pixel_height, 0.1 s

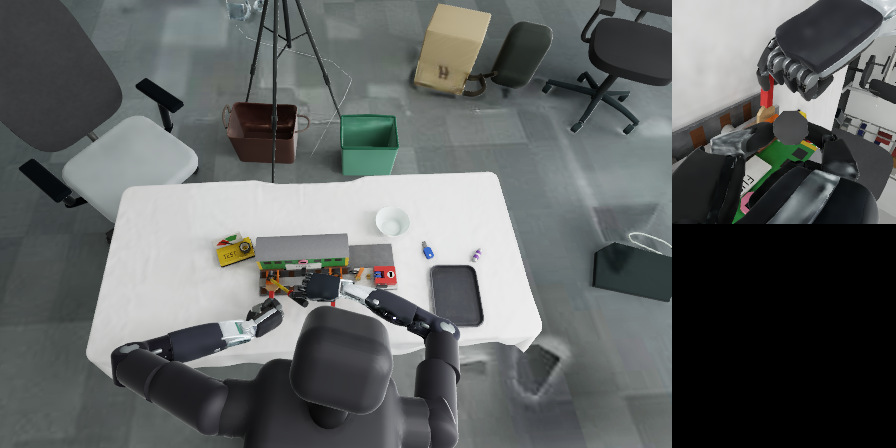R -99 1065 316, -80 58 13, -60 -80 -9, 19, tips 17 20 127, 21 70 146, 6 39 86, -11 34 83, -29 33 81. L -181 1150 322, 2 53 85, 100 1 -3, 13, tips -35 16 128, -32 63 143, -11 34 85, 6 36 82, 22 39 80. Camera 1197, 1 89 46, 100 -2 0

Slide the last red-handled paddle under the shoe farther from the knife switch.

R296299121500500500481t500499500i500500500 L271303047500500500487t500500500i500500500r500500500
